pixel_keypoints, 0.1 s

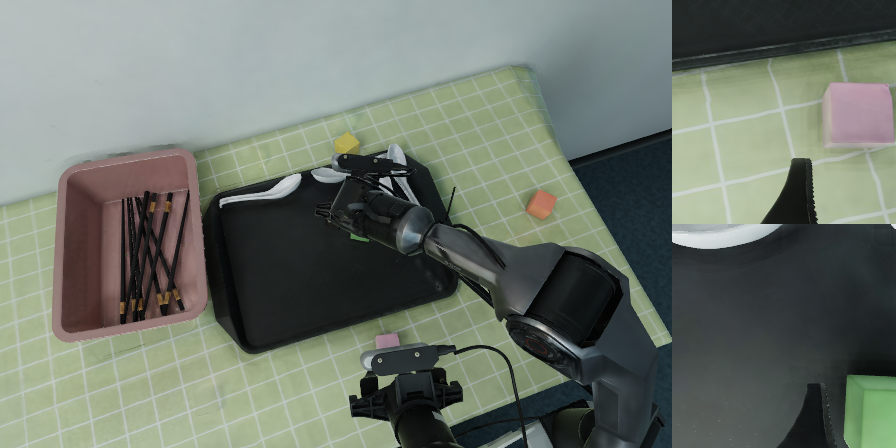R 44 -9 775, 7 6 100, 99 11 -8, 59. L 85 211 649, -8 -20 98, 99 -11 6, 61. Camera 758, 0 -39 -92

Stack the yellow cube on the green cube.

R531447485501459483550456493 L579795500587712500529722500
